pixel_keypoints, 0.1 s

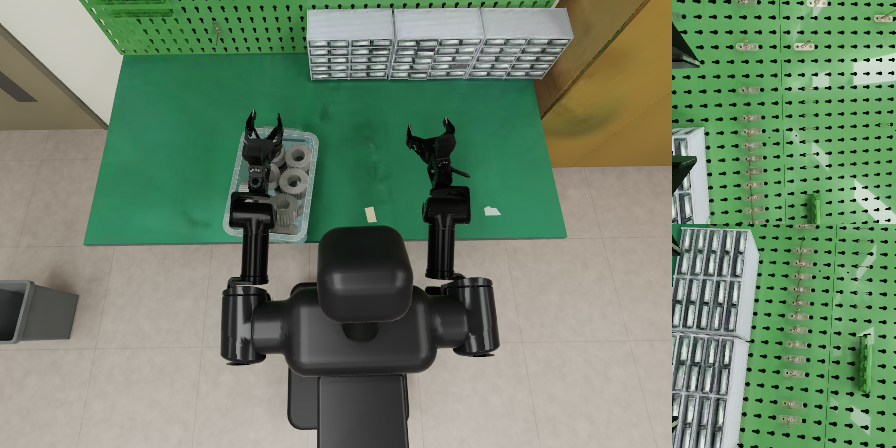R 281 -329 1116, -16 -94 31, 98 -17 -2, 106. L -207 -326 1059, 9 -99 10, 100 9 1, 67. Camera 1261, -1 -32 -95

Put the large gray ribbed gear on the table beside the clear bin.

L423402489444351504419343499
